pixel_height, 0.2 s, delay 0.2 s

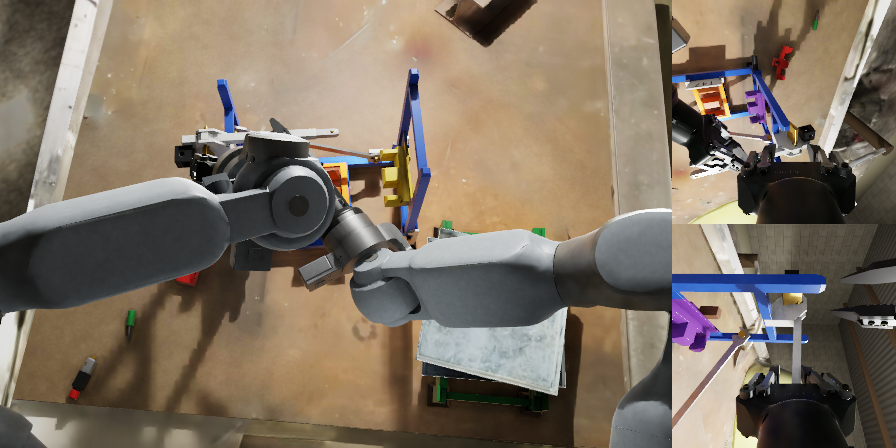R -90 855 439, -54 6 84, -5 -100 4, 30. L -157 793 354, -34 82 47, -94 -34 -7, 48. Camera 1149, 0 95 32, 100 0 0

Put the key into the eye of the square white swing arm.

R279135302503500501501 L220166356500500500501
